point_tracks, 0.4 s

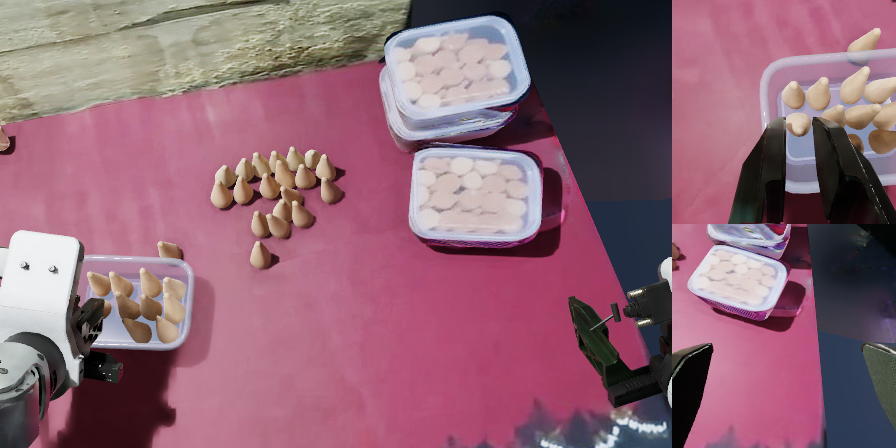R 212 48 629, -21 -50 84, 96 -25 9, 82. L -204 67 729, 9 -31 95, 99 15 -5, 15. Camera 746, 0 -37 -93
0: (738.1, 406.8, 0.528)
1: (569.6, 311.6, 0.624)
2: (704.1, 273.9, 0.634)
10: (23.6, 373.7, 0.615)
11: (107.0, 308.7, 0.728)
12: (65.5, 302.2, 0.730)

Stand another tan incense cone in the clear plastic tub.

0: (738.2, 406.9, 0.528)
1: (569.7, 311.6, 0.624)
2: (704.2, 273.9, 0.634)
10: (66.4, 346.4, 0.592)
11: (145.2, 289.3, 0.707)
12: (103.0, 283.0, 0.709)
